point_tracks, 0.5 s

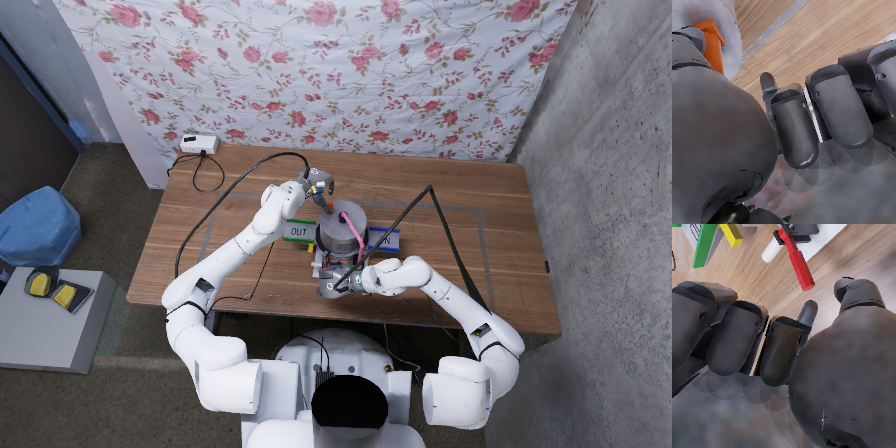R -10 198 1228, 2 -7 100, 100 7 -1, 23, tips -57 -147 228, -55 -178 229, -21 -142 134, -1 -145 130, 17 -145 120. L -30 -72 1253, -3 51 86, 10 -85 51, 58, tips -84 134 217, -83 205 217, -35 150 115, -15 151 116, 7 157 113. Camera 1264, 2 -51 -86
0: (331.6, 295.7, 1.108)
1: (326.0, 285.6, 1.228)
2: (339.4, 286.6, 1.228)
3: (-0.057, -0.147, 0.228)
4: (-0.055, -0.178, 0.229)
5: (-0.021, -0.142, 0.134)
6: (-0.001, -0.145, 0.130)
7: (0.017, -0.145, 0.120)
10: (327.2, 179.4, 1.151)
11: (328.1, 192.3, 1.273)
12: (325.4, 212.0, 1.233)
13: (-0.084, 0.134, 0.217)
14: (-0.083, 0.205, 0.217)
15: (-0.035, 0.150, 0.115)
16: (-0.015, 0.151, 0.116)
17: (0.007, 0.157, 0.113)

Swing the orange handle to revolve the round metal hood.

0: (331.5, 295.6, 1.108)
1: (325.7, 285.5, 1.228)
2: (339.7, 286.5, 1.227)
4: (-0.055, -0.177, 0.229)
10: (326.7, 180.6, 1.149)
11: (327.7, 193.2, 1.272)
12: (324.9, 213.4, 1.231)
